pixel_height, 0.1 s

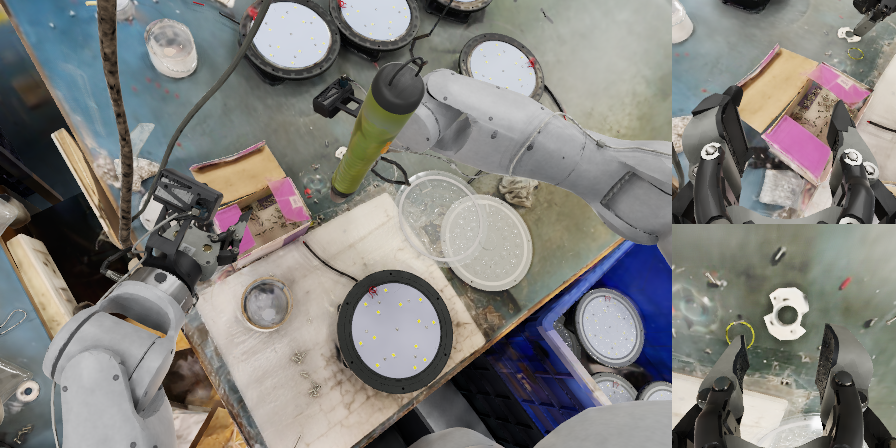R 177 717 364, -20 96 18, 66 0 75, 54. L -45 588 198, 35 42 84, 92 1 -39, 59. Camera 748, 18 94 29, 98 -19 0

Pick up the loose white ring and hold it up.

R354153030500500500498 L224205159500500500499
